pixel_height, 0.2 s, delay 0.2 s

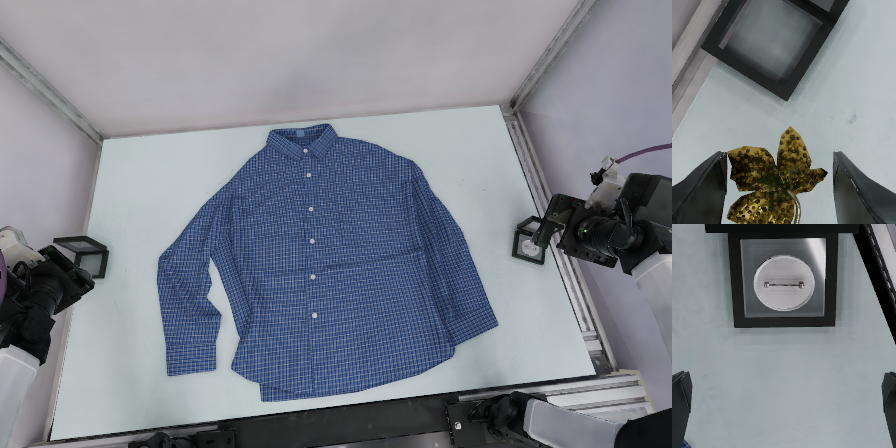R 449 637 212, 16 87 47, 95 0 -32, 83. L -519 643 136, -46 66 59, 79 0 61, 43. Camera 754, 0 93 37, 100 0 0

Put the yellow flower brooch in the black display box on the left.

R558242118500500500501 L061277117503501502483
